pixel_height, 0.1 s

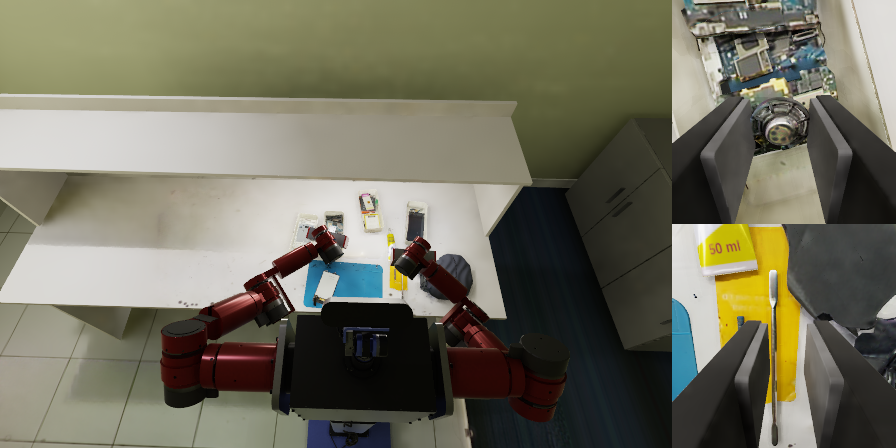R 266 1257 604, 2 98 21, 100 0 -8, 17. L -26 1289 730, 14 91 38, 96 -3 -28, 26. Camera 1329, -1 85 53, 100 1 0

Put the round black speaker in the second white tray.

R408265072500500500498 L332241040501500500513
